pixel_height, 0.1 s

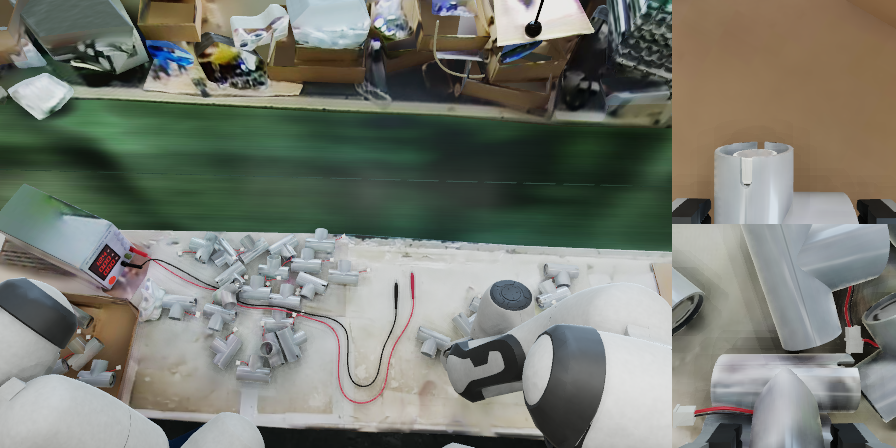R 313 1066 195, 7 98 -20, 96 -1 28, 42. L -655 1094 181, 0 100 -1, -48 0 88, 70. Camera 1114, -1 90 44, 100 1 0

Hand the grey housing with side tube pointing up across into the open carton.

R484359048500500500494 L046368021501500500499
